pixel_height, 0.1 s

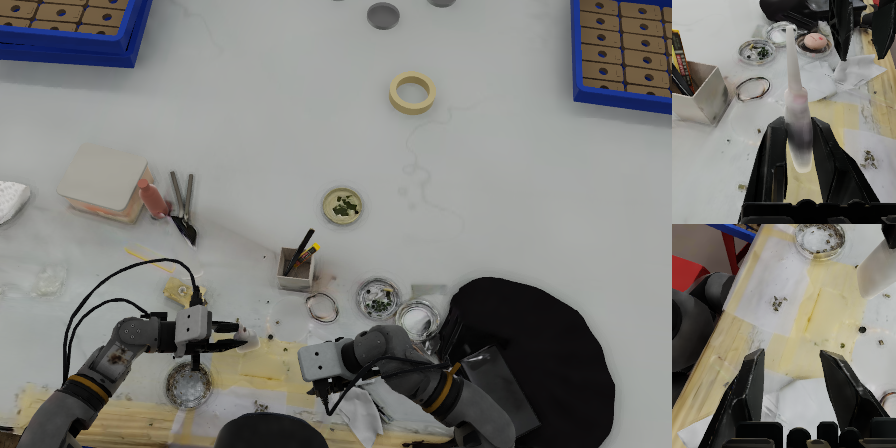R -23 927 150, -64 75 -15, -24 0 97, 39. L -140 918 215, 91 40 11, 13 -1 -99, 16. Camera 1030, 2 91 42, 100 -2 0

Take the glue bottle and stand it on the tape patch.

R315373109498505505501 L251340113500509500494
